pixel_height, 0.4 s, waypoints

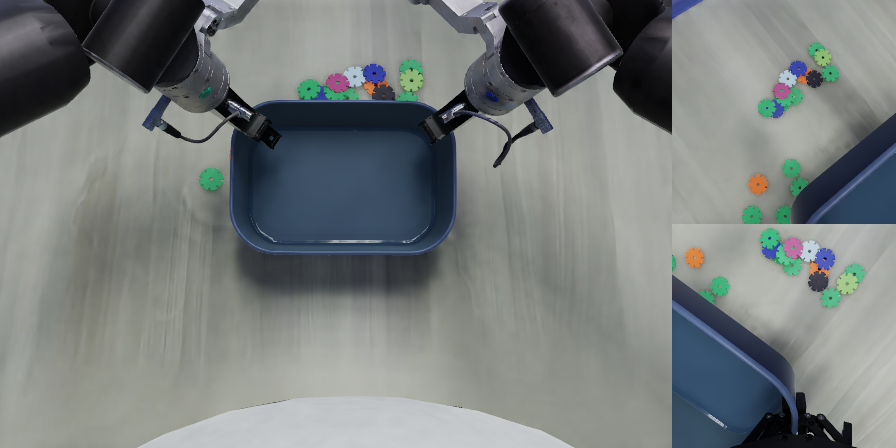R 117 694 332, -20 97 16, 82 8 57, 4. L -97 694 335, 19 97 16, 82 -7 -57, 6. Camera 860, 0 95 30, 100 0 0

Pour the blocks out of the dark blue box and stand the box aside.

R435182147492500500496 L243180147492500499494
